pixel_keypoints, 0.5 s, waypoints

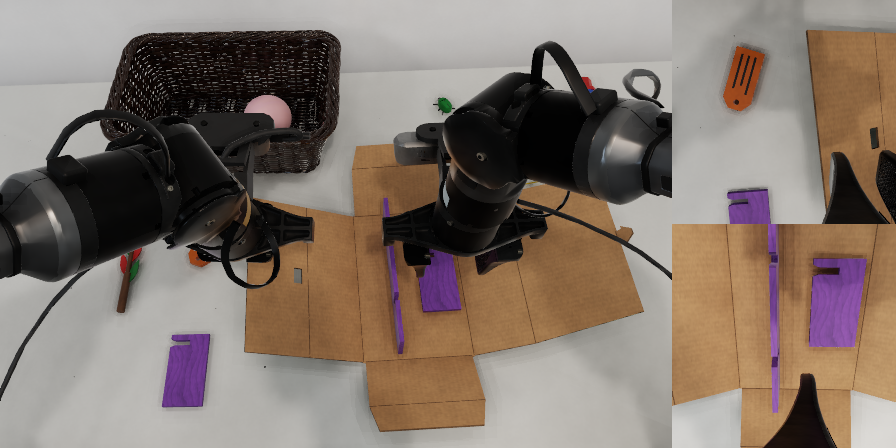R 116 38 574, 2 50 87, 100 -5 0, 56. L -88 18 574, 6 21 98, 100 2 -7, 18. Camera 625, -5 -50 -86

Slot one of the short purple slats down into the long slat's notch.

R633479522576573518653566516 L384486499436525499394524499
